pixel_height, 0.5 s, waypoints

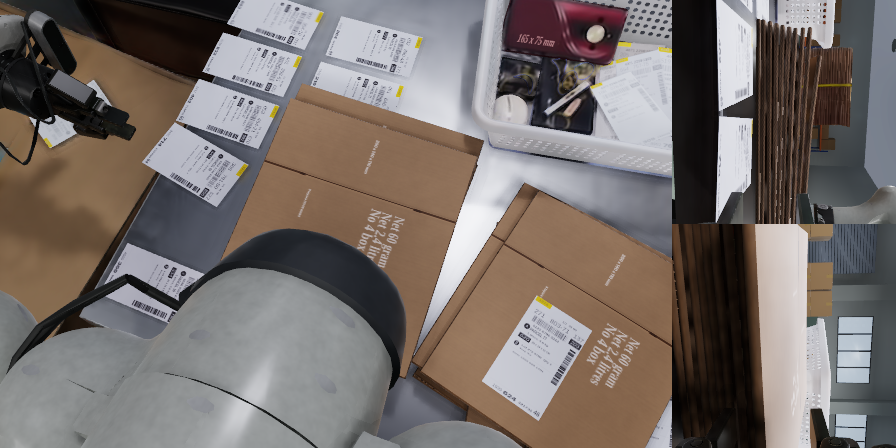R -51 783 181, 47 7 88, 4 -100 6, 46. L -309 808 485, 92 6 -38, 5 -100 -2, 34. Camera 852, -1 92 38, 100 1 0

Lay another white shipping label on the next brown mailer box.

R302335070500500500460 L130129025500500499501
